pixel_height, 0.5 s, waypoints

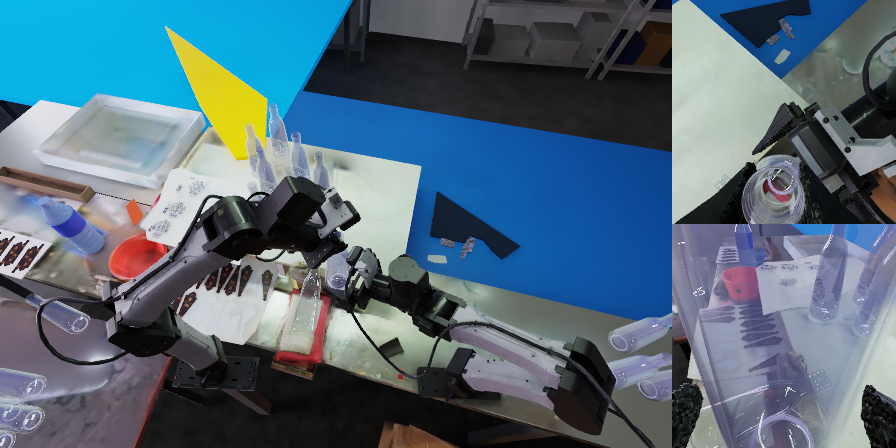R -4 725 363, -85 26 45, 47 0 88, 94. L 0 594 366, 61 72 32, 46 0 -89, 27. Camera 960, -1 82 57, 100 1 0

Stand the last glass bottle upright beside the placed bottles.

R337273235500500500427 L339242366500500500473
